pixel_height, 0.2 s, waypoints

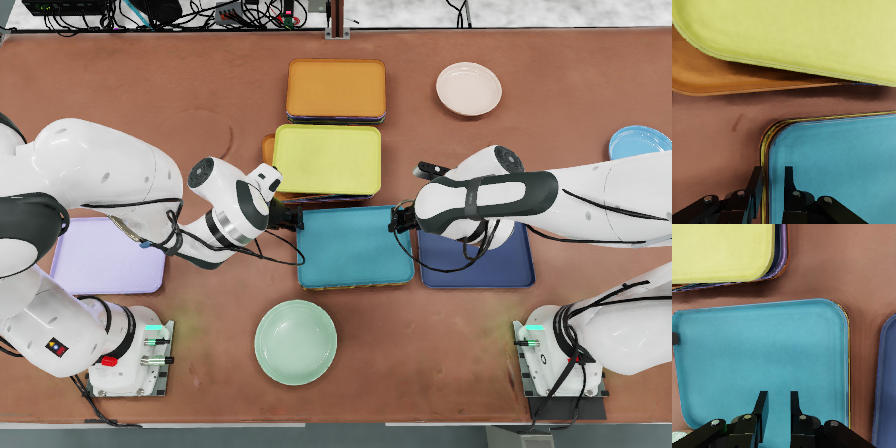R 144 935 349, -44 90 -1, 90 44 1, 22. L -112 996 377, 43 90 4, 90 -43 7, 21. Camera 1043, -1 93 36, 100 1 0

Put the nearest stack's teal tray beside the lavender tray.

R397228109500500500501 L295227047499500500501
